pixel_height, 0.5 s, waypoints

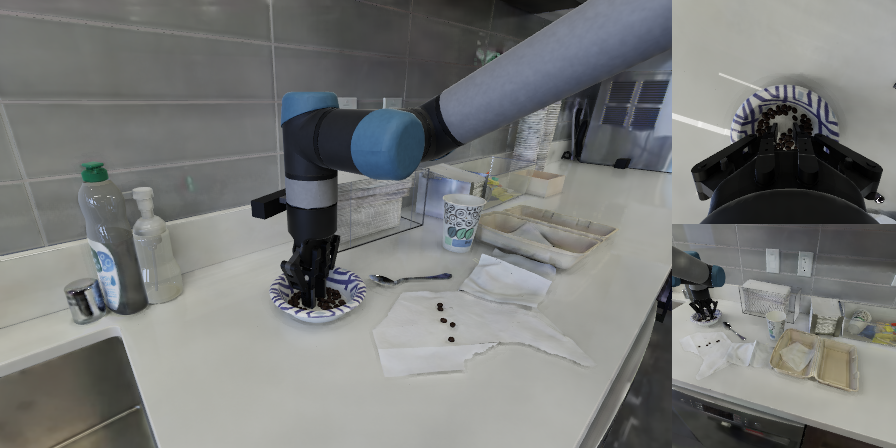R -32 300 464, 1 100 0, 50 0 87, 25. Camera 322, 0 36 93, 100 -1 0

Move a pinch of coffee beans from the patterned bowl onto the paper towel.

R322293024500500500500
